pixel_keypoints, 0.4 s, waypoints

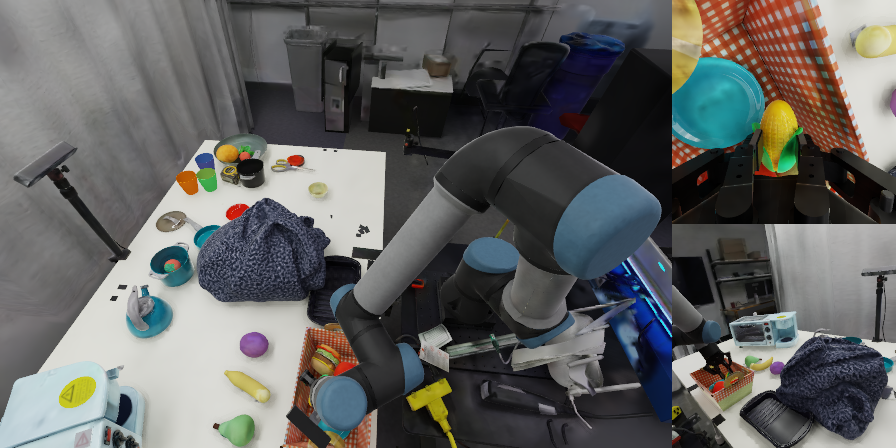R -36 399 773, -16 40 90, -77 -62 14, 27. Camera 910, 0 -69 -73

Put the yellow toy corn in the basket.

R490755537487753534481745529
